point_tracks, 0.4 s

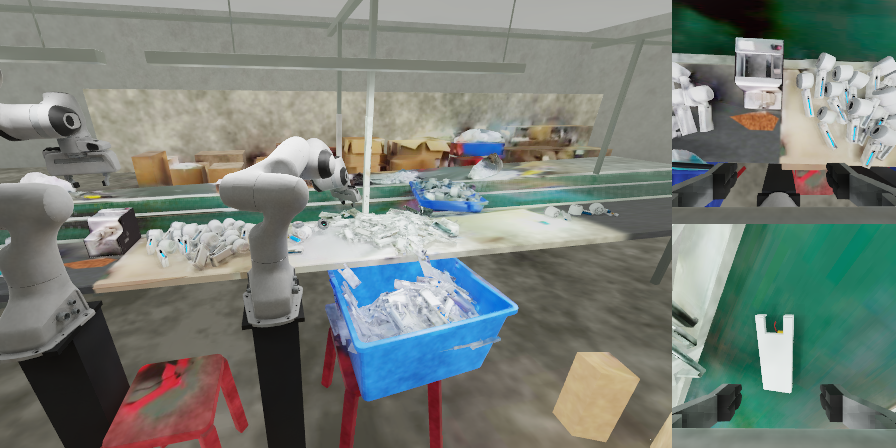R 70 -116 1647, 28 79 54, -70 -22 68, 66. L -854 -141 1008, 2 92 39, 97 -11 20, 78. Camera 559, 0 -93 -37
0: (342.6, 185.3, 1.582)
1: (353.8, 204.9, 1.618)
2: (342.8, 202.3, 1.676)
10: (78.0, 148.3, 0.961)
11: (106.6, 182.5, 1.018)
12: (74.5, 184.7, 0.998)

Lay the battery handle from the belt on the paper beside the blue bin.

0: (342.4, 186.2, 1.584)
1: (353.6, 205.8, 1.620)
2: (342.6, 203.2, 1.678)
